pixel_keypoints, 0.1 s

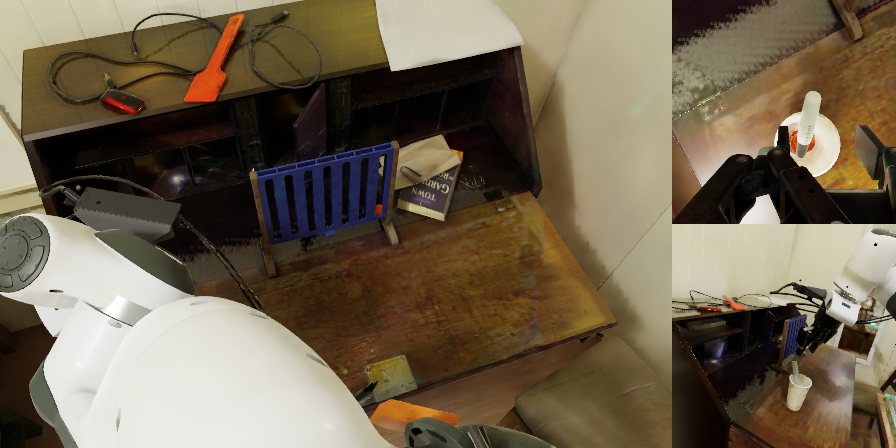R -256 96 783, 7 21 98, 98 16 -10, 51. Camera 908, 0 -59 -81

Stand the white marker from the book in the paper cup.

R296578482311585485353596485
